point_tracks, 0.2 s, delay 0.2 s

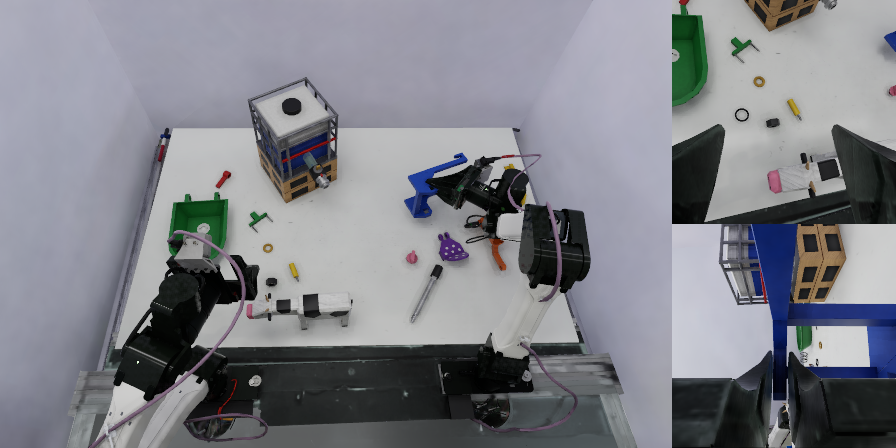R 245 -105 1035, -79 -49 37, 4 56 83, 11. L -209 88 823, 20 -62 76, 96 -3 -28, 93. Camera 981, 2 -52 -86
0: (475.5, 205.0, 0.990)
1: (433.3, 178.7, 1.022)
2: (431.5, 186.4, 1.047)
10: (206.3, 314.2, 0.731)
11: (257.8, 267.4, 0.807)
12: (208.0, 267.5, 0.838)

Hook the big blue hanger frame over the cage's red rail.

0: (456.4, 209.8, 0.968)
1: (413.7, 185.8, 1.014)
2: (413.8, 190.5, 1.031)
10: (206.3, 314.2, 0.731)
11: (257.8, 267.3, 0.807)
12: (207.9, 267.5, 0.838)
